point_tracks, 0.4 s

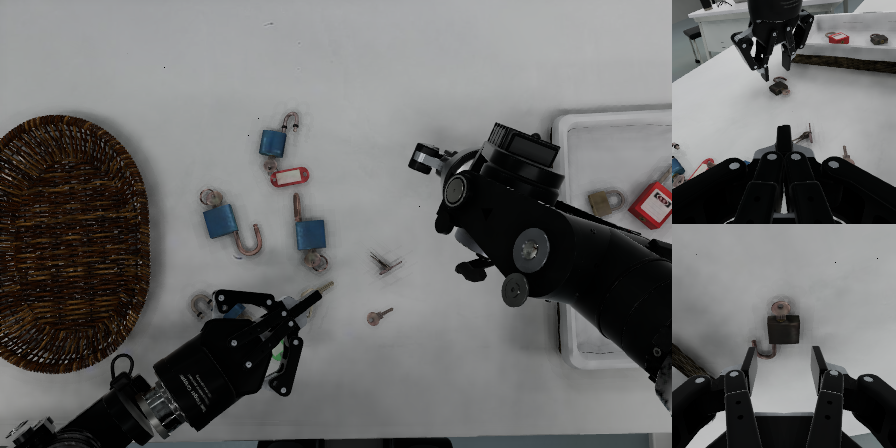R 154 -65 660, 12 -22 97, -92 -38 3, 48. L -28 79 587, 77 -53 36, 54 84 9, 0. Camera 703, -2 -12 -99
0: (479.9, 184.3, 0.544)
1: (494.1, 179.9, 0.659)
2: (440.2, 158.0, 0.661)
10: (211.5, 371.8, 0.544)
11: (314.1, 307.9, 0.588)
12: (303.8, 292.1, 0.586)

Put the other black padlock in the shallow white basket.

0: (475.4, 185.2, 0.566)
1: (490.2, 180.8, 0.681)
2: (437.2, 159.2, 0.683)
10: (211.6, 372.1, 0.544)
11: (314.3, 308.2, 0.588)
12: (303.9, 292.3, 0.586)
